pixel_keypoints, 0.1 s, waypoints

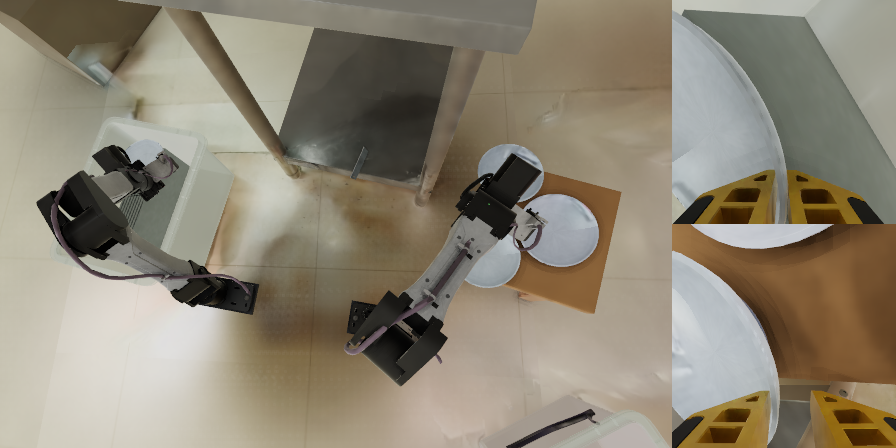R 335 -54 777, 42 -17 89, -46 80 37, 19. L -558 -137 1088, -19 -19 96, 59 76 26, 4. Camera 1126, -14 -23 -96

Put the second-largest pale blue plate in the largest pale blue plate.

R655470449665442449651470456 L300433482316433484313427486
